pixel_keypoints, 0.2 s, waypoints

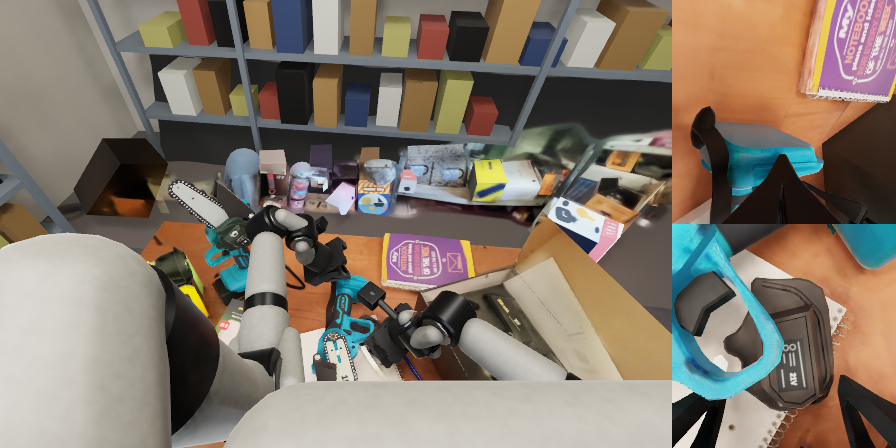R 97 242 702, -30 43 85, 70 -51 50, 70. L 25 114 748, 60 45 66, 78 -48 -39, 0. Base. Camera 702, 0 -70 -72

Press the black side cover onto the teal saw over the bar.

R572655507531694504560647508 L477548501514577502507583501 B500500500
